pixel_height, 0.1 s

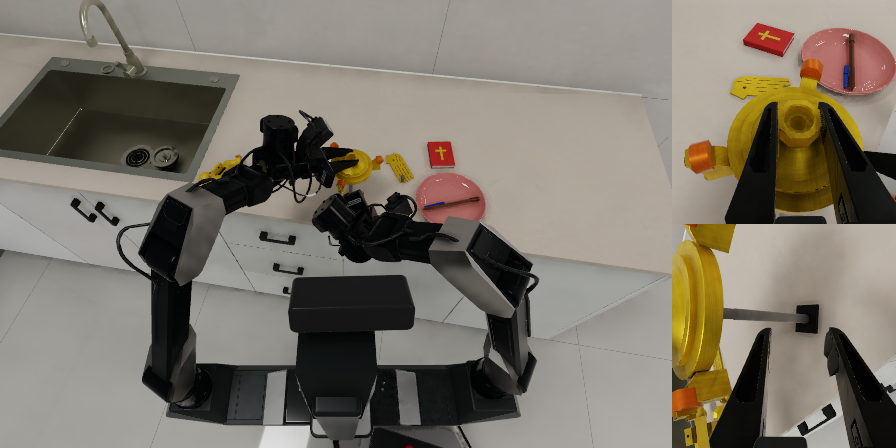R 48 706 464, 12 50 86, 43 75 -50, 32. L 17 634 535, 88 28 37, 39 -1 -92, 27. Camera 798, -2 87 50, 100 2 0

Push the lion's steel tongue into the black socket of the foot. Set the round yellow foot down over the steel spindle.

R365202092500500500499 L350159157501500500473
